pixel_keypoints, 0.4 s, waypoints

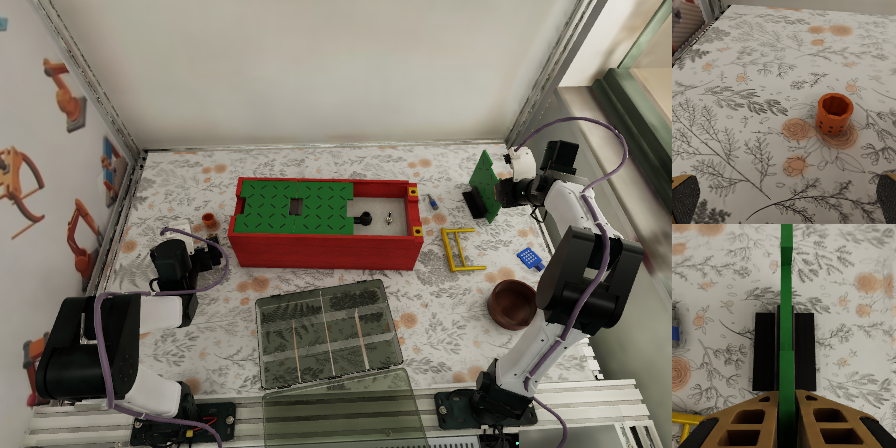R 412 -81 958, -13 -10 99, 98 -15 11, 6. L -355 45 936, -24 -49 84, 97 -20 16, 93. Camera 879, 1 -54 -84

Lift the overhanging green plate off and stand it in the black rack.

R696453500654454497678449502 L350572500378521500330535500
